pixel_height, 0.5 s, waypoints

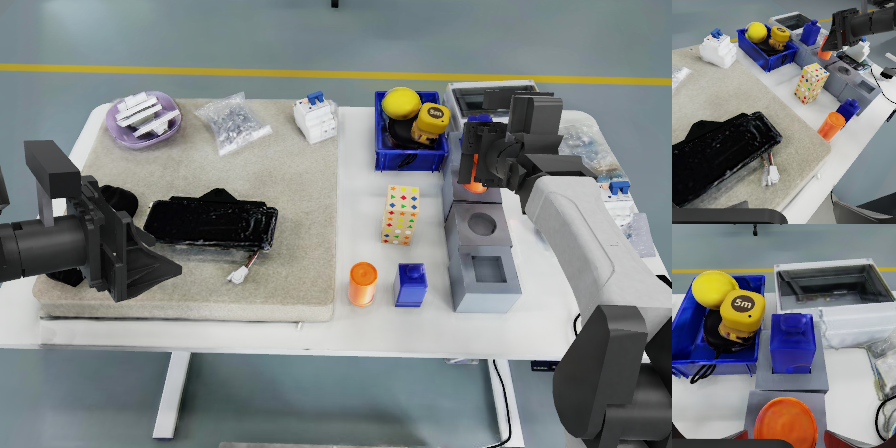R 262 572 504, 3 60 80, 100 0 -4, 67. L -225 469 271, 71 48 52, 68 -24 -69, 74. Camera 687, 0 82 57, 100 0 0

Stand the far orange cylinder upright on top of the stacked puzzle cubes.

R481172109501500500458 L159258217499500500501
